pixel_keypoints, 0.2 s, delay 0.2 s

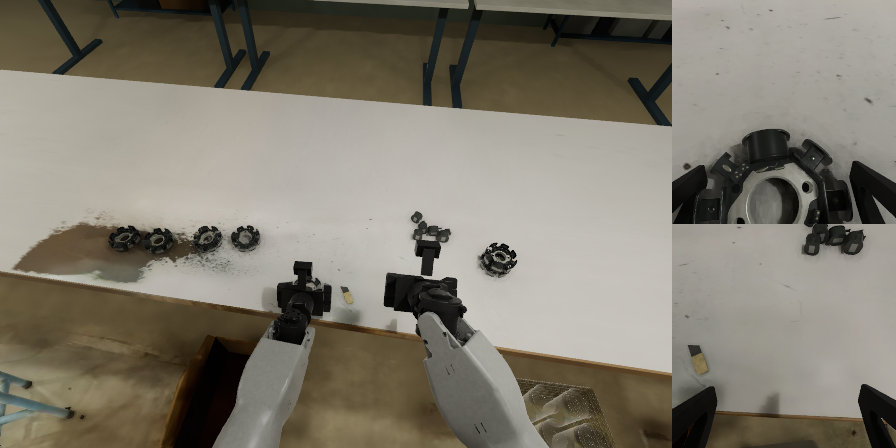R 168 131 705, 7 -5 100, 99 9 -6, 89. L -75 167 890, 8 -27 96, 100 6 -7, 89. Base. Head 0 53. Camera 836, -1 -60 -80

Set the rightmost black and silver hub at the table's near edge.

R590615500 L464624481494592483452586484 B500500500
